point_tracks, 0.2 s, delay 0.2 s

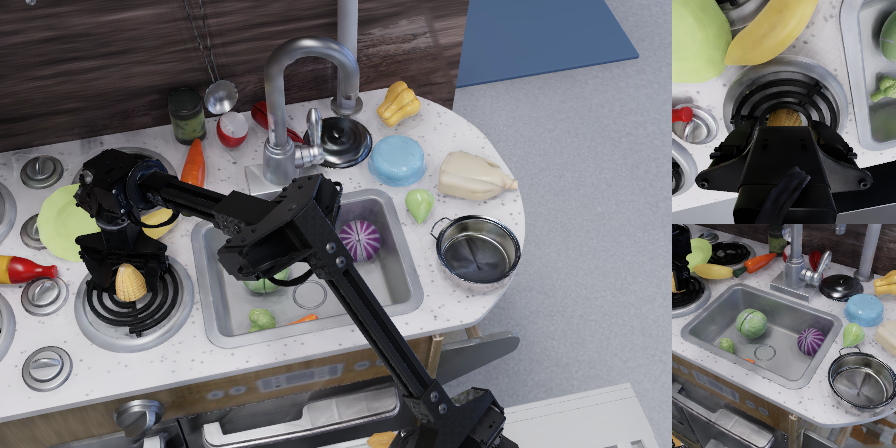R -238 59 978, -1 69 72, 99 10 -8, 47. Camera 862, 0 -60 -80
0: (109.9, 200.6, 0.892)
1: (99.9, 272.3, 0.981)
2: (157.1, 278.5, 0.976)

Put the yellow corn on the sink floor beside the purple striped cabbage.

0: (110.5, 203.4, 0.895)
1: (108.4, 275.6, 0.983)
2: (149.5, 280.0, 0.980)
